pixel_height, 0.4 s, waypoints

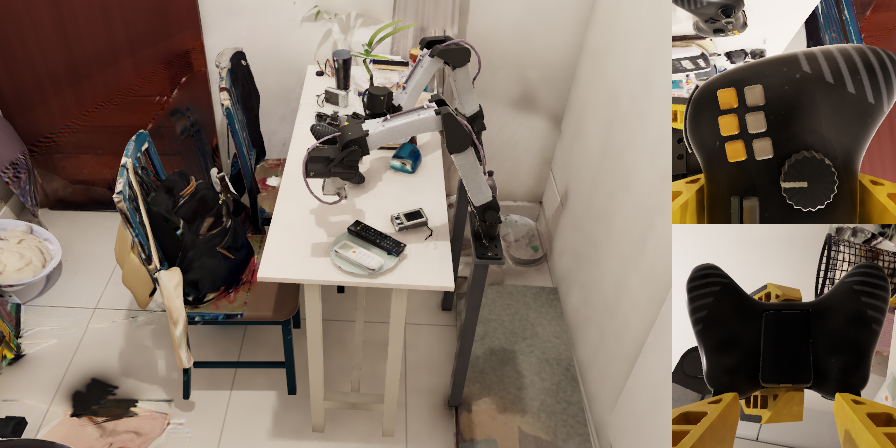R 18 976 1497, -51 -11 -85, -16 99 -3, 48. L -20 971 1434, -22 38 90, -97 -15 -18, 68. Camera 1203, 0 65 76, 100 1 0

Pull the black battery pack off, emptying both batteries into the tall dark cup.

R341144231500500500501 L331154232500500500478
